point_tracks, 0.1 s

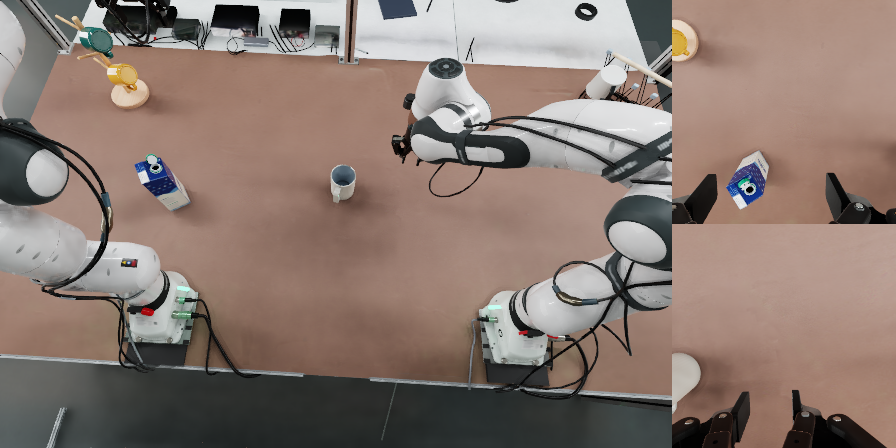R 221 -187 1056, 0 38 93, 98 20 -8, 40. L -437 -461 825, -2 34 94, 100 3 1, 89. Camera 1117, 1 -37 -93
0: (419.8, 135.8, 0.944)
1: (400.9, 158.6, 1.058)
2: (421.2, 162.3, 1.053)
10: (116.6, -28.5, 0.712)
11: (169.5, 24.3, 0.825)
12: (122.1, 22.8, 0.825)

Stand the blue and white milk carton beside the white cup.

0: (421.4, 136.0, 0.940)
1: (402.0, 158.7, 1.053)
2: (422.3, 162.4, 1.049)
